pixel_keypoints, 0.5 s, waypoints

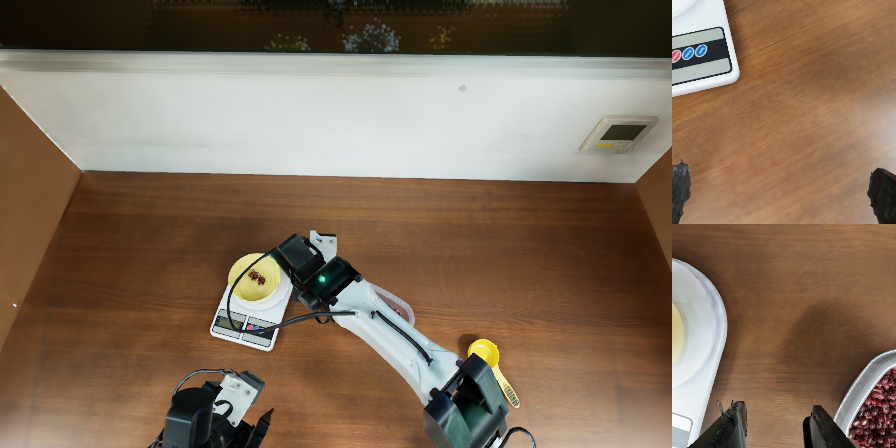R -36 122 839, -5 8 100, 100 3 4, 24. L -162 328 741, 33 -9 94, 87 43 -26, 90. Camera 941, 0 -50 -87

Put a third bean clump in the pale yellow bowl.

R553605492545603496565626475 L373821500439789499389739501
